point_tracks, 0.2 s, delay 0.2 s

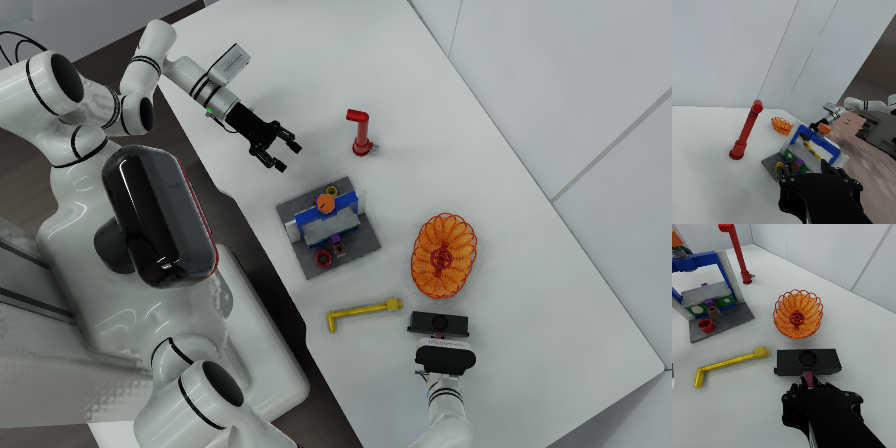R 198 233 1297, 7 -33 94, 99 10 -4, 12. L -97 -135 1305, 77 62 12, -44 66 -61, 55. Camera 1347, -1 -27 -96
0: (442.4, 376.9, 1.184)
1: (429.3, 342.5, 1.298)
2: (445.6, 344.2, 1.296)
10: (238.4, 116.5, 1.291)
11: (277.3, 167.1, 1.283)
12: (295.6, 144.4, 1.328)

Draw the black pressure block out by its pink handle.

0: (442.0, 377.2, 1.187)
1: (432.0, 343.2, 1.300)
2: (442.2, 344.3, 1.300)
